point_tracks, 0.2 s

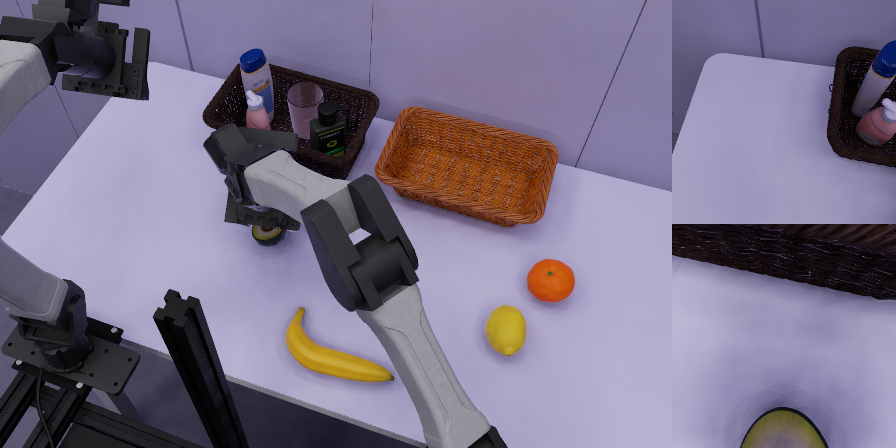R -114 2 1170, 9 7 99, 99 12 -9, 74. L -328 -201 1046, 13 -14 98, 98 15 -11, 72. Camera 982, -1 -59 -81
0: (255.3, 220.1, 1.051)
1: (242.9, 221.9, 1.175)
2: (296.5, 228.7, 1.166)
10: (83.1, 88.1, 0.928)
11: (150.5, 96.7, 1.041)
12: (93.4, 88.9, 1.051)

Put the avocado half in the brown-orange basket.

0: (256.4, 221.4, 1.053)
1: (243.0, 224.7, 1.176)
2: (296.8, 230.3, 1.168)
10: (83.1, 88.1, 0.928)
11: (151.0, 96.8, 1.041)
12: (92.9, 88.9, 1.051)
